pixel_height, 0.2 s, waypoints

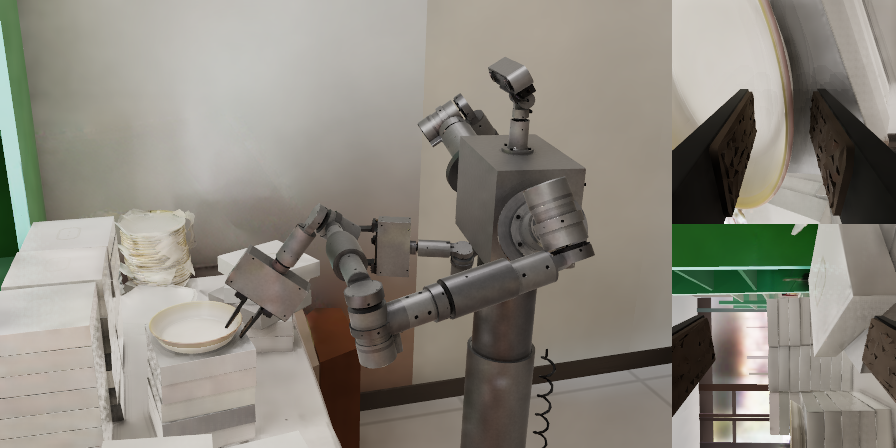R 29 722 1825, -99 0 11, -1 100 -1, 78. L -204 738 1409, -56 83 4, 82 56 -7, 27. Base. Camera 990, 0 34 94, 100 0 0

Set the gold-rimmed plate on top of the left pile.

R347245268 L238326251500500500498 B500500500
